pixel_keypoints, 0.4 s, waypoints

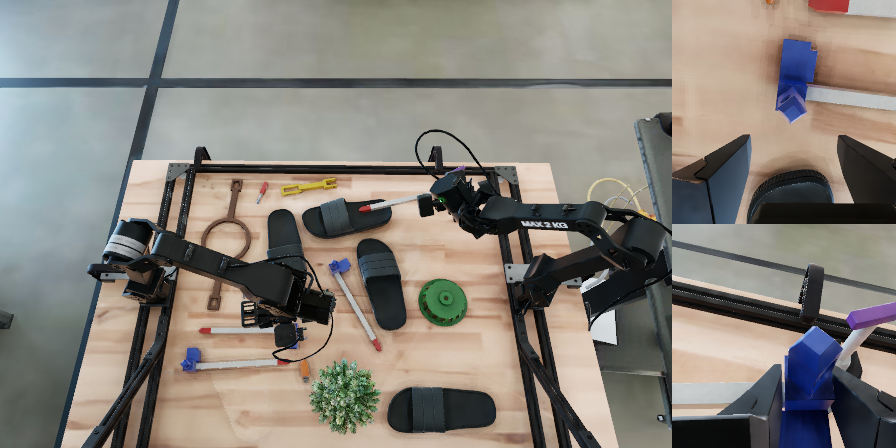R 283 -92 1098, -6 -45 89, 98 -22 -4, 22. L -106 207 958, 0 42 91, -99 12 -5, 47. Camera 1054, 0 -43 -90

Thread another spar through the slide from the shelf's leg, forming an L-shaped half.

R624475500606448500614445500 L447625495440645497467645493
